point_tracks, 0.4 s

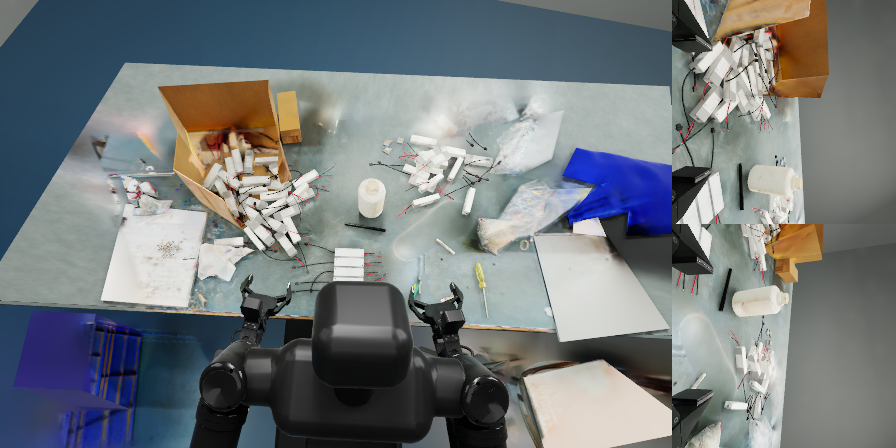R 273 166 1005, -9 -82 57, 99 -10 2, 107. L -190 154 1033, 19 -78 60, 98 20 -5, 107. Camera 1213, 1 -36 -93
0: (441.1, 322.1, 0.937)
1: (408.4, 283.8, 1.004)
2: (452.0, 279.3, 1.006)
10: (259.3, 313.3, 0.961)
11: (293.1, 280.3, 1.030)
12: (251.6, 271.3, 1.036)

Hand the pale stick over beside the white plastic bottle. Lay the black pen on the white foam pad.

0: (443.8, 318.0, 0.947)
1: (411.2, 280.7, 1.016)
2: (454.3, 276.5, 1.019)
10: (263.5, 305.9, 0.984)
11: (298.4, 276.0, 1.051)
12: (258.6, 264.7, 1.061)
